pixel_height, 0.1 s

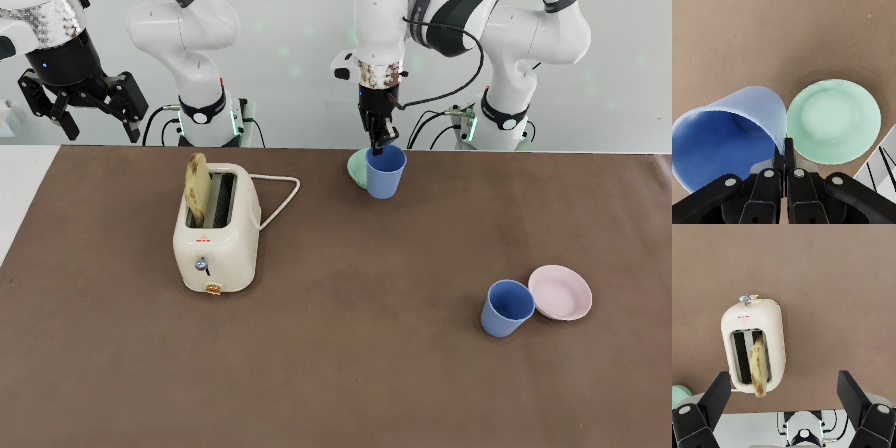R -323 498 510, 3 100 -4, -100 3 9, 87. L 92 732 724, 5 99 -10, -40 11 91, 3. Camera 884, 1 81 59, 100 -1 0

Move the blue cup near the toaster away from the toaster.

L401143158500490500497
